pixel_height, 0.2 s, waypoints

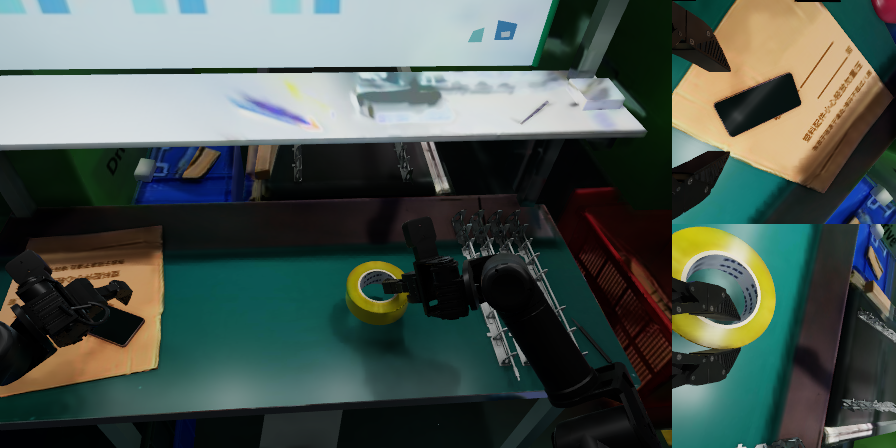R 160 805 612, -21 77 60, 94 -1 34, 35. L -444 807 512, -13 90 41, 70 -21 68, 96. Camera 911, 2 72 70, 100 -3 0

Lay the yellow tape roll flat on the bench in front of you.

R384282107500492500465 L101316102495495497501
